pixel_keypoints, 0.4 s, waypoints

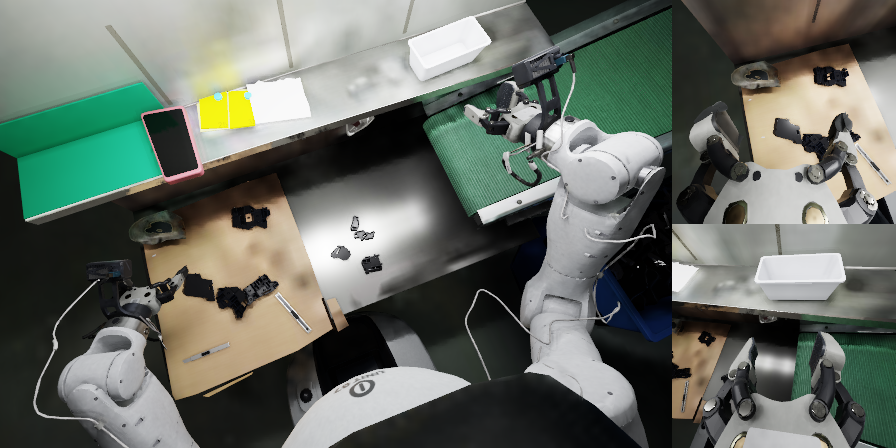R 285 -237 600, -47 -64 61, 87 -46 19, 76. L -411 106 714, -8 -63 78, 99 -10 3, 120. Camera 928, 0 -26 -96

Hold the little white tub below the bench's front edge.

R720278431645264461674247456
